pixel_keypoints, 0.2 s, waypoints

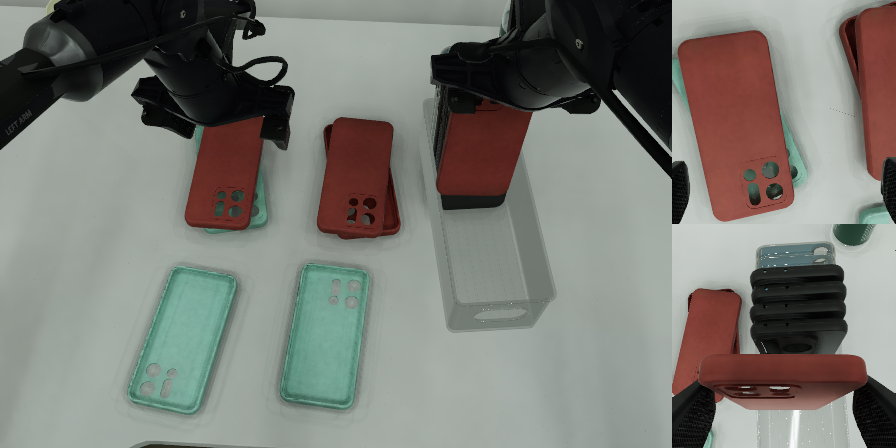R 143 -115 604, -5 2 100, 100 0 5, 72. L -104 -98 722, 17 30 94, 97 13 -22, 99. Camera 691, 0 -50 -86

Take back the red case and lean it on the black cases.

R727255492629302495722294492 L347254512434355522319347498
